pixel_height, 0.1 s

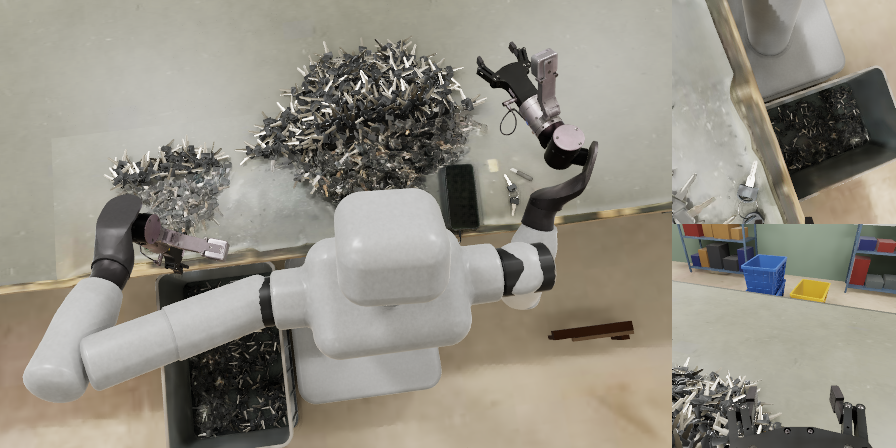R 349 1101 566, -39 24 89, 91 -2 41, 71. L -350 1294 159, 14 98 -11, -18 -9 -98, 41. Camera 1350, 0 98 18, 100 0 0

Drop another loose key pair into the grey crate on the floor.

L189248054506511502501
